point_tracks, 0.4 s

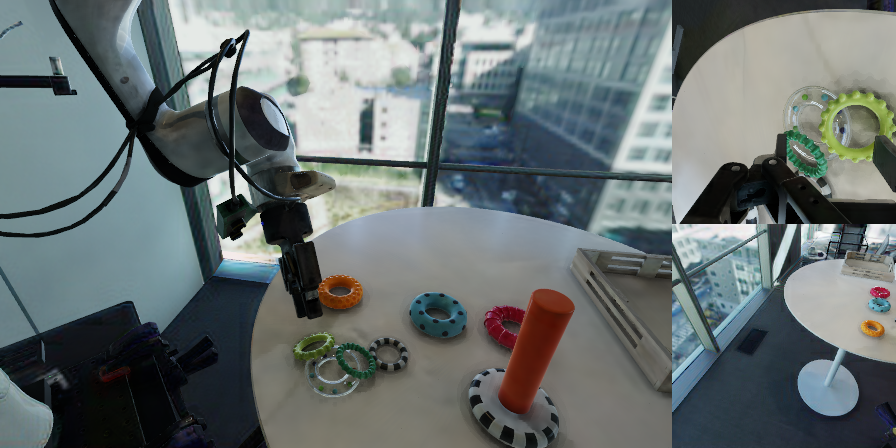R -41 133 500, 26 95 -15, -32 23 92, 65. Camera 432, 0 -88 -47
0: (289.7, 236.0, 0.518)
1: (316.0, 313.3, 0.461)
2: (302.1, 312.5, 0.539)

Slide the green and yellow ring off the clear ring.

0: (291.0, 236.9, 0.514)
1: (318.2, 314.7, 0.457)
2: (304.1, 313.9, 0.535)
